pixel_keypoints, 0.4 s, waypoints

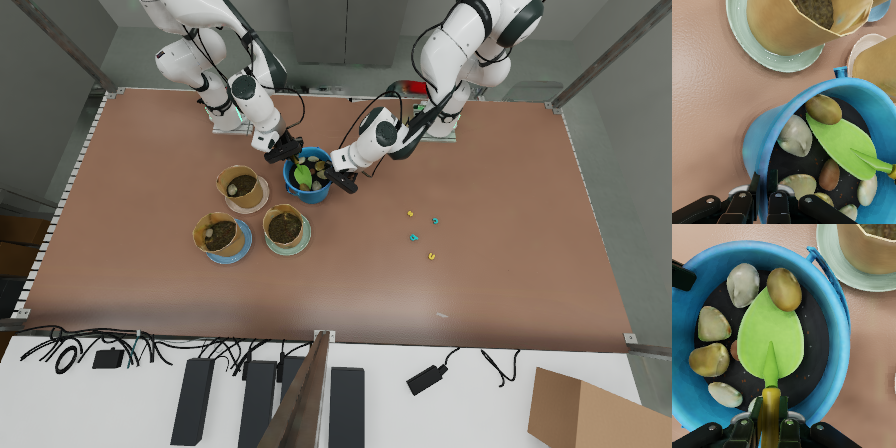R -163 -258 979, 23 30 92, -92 37 11, 17. L -20 -171 975, -46 22 86, -80 -52 -30, 10. Camera 1047, 1 -31 -95

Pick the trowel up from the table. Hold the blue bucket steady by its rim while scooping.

R444380503459407503455410501 L511415498494433500498436497
